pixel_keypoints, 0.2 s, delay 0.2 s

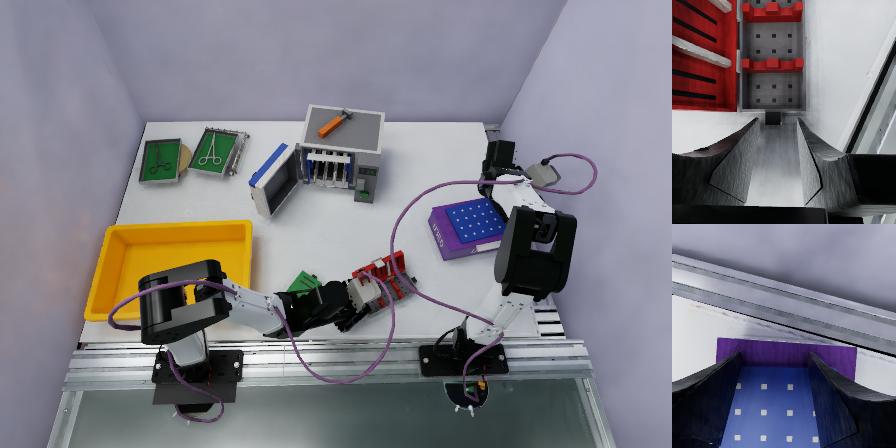R 462 -44 1027, 73 13 67, 29 83 -47, 60. L 59 205 957, 75 -4 66, 44 78 -44, 35. Camera 956, 1 -49 -87

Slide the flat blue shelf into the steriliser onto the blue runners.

R654464500666456502683497498 L486637502529641500518607504
